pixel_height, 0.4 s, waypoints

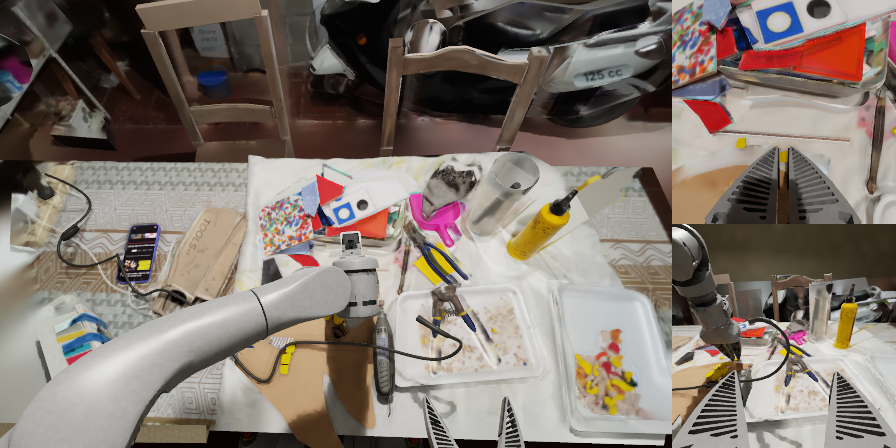R 186 645 25, 1 35 94, 100 3 -2, 119. L 5 795 297, -2 93 37, 100 0 5, 11. Camera 813, -3 87 49, 100 4 0

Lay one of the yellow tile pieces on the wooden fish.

L350278030500500500489
